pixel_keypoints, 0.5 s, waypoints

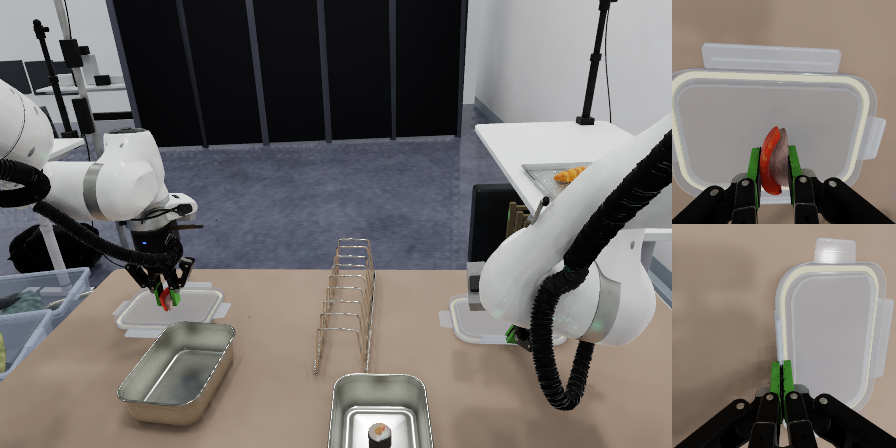R 307 192 807, -4 63 77, 7 -77 63, 3. L -343 151 960, 5 91 41, 100 -2 -8, 26. Camera 557, -5 -91 -42

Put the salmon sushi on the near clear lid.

R704614500679674502676660498 L322538507339614508330614505
